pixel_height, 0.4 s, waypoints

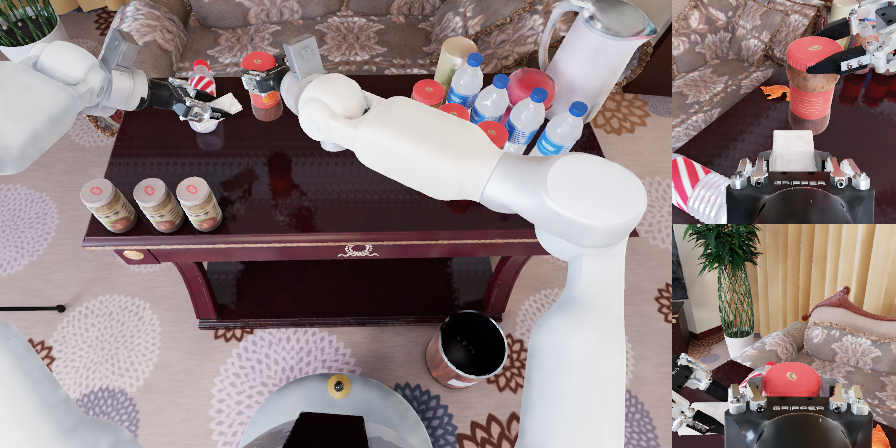R -154 551 678, -52 36 77, 83 1 56, 67. L -240 635 645, 61 66 44, 58 0 -81, 50. Camera 764, 0 87 50, 100 0 0

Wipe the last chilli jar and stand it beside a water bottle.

R286073211501509500459 L230121126500507496457
